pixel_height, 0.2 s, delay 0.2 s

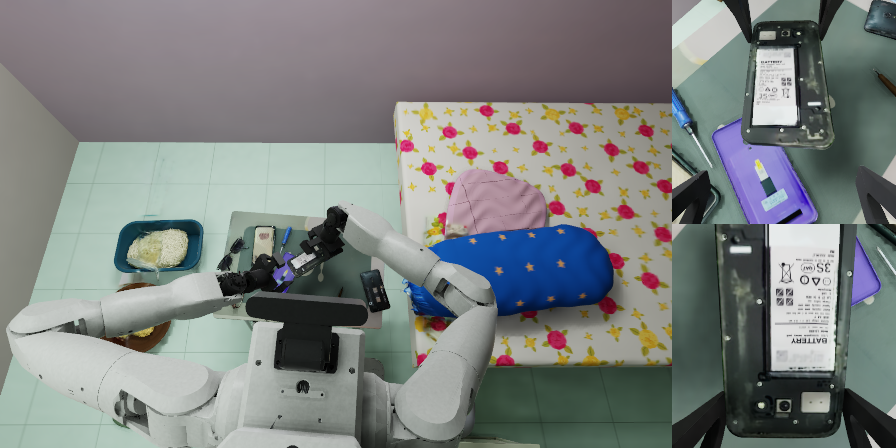R -39 1271 454, -32 92 -24, -60 0 80, 71. L -161 1234 368, 57 71 42, 59 1 -81, 88. Camera 1362, 1 92 40, 100 -1 0

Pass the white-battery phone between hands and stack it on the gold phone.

R320251090500500500458 L285271126499500500501
